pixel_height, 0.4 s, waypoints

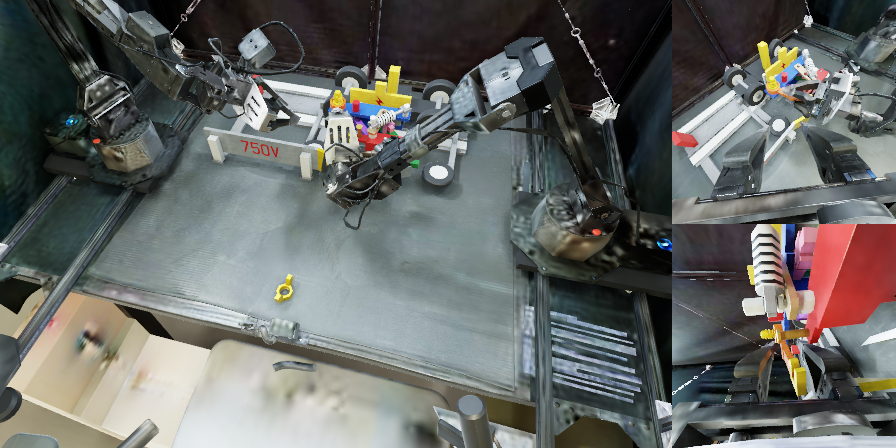R -1 579 694, 1 9 100, 3 100 -9, 33. L -96 527 657, 71 57 42, 51 0 -86, 45. Camera 708, -1 81 59, 100 1 0

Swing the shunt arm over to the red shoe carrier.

R337148134501498499501 L289111181500500500499
